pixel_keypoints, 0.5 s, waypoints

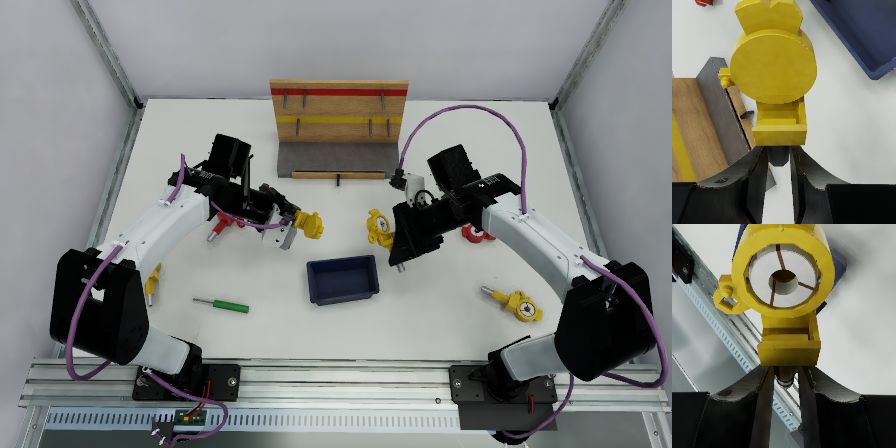R 114 63 880, -69 34 64, 63 -15 76, 17. L -83 -22 918, 79 25 56, -41 89 20, 17. Camera 938, 0 -50 -87

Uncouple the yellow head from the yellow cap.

R607475586586521620594516594 L392472521414522548421511560
